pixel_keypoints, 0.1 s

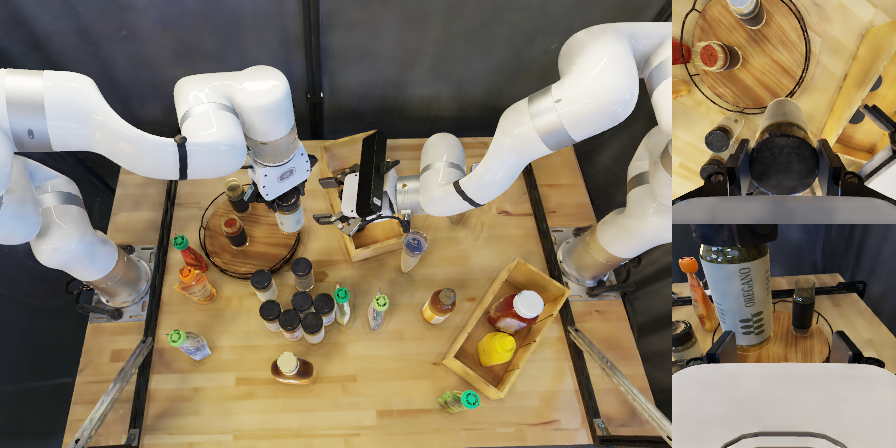R -35 -48 915, -94 4 35, 12 -90 42, 77. L -97 -53 830, 0 43 90, 81 -53 25, 54. Camera 984, 0 -43 -90

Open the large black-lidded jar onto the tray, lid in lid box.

R521469541467507539474445540 L427401570444444554429456568
